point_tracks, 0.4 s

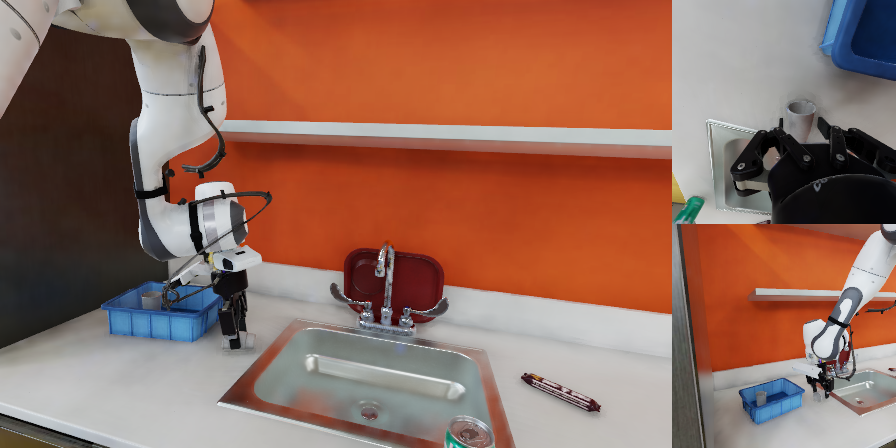R -218 256 774, 10 98 16, -5 -15 99, 64. Camera 414, 5 -99 -16
0: (230.9, 287.1, 0.755)
1: (234.1, 347.8, 0.732)
2: (242.8, 329.8, 0.815)

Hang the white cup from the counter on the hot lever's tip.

0: (266.4, 293.5, 0.759)
1: (236.8, 348.4, 0.730)
2: (244.3, 330.1, 0.813)
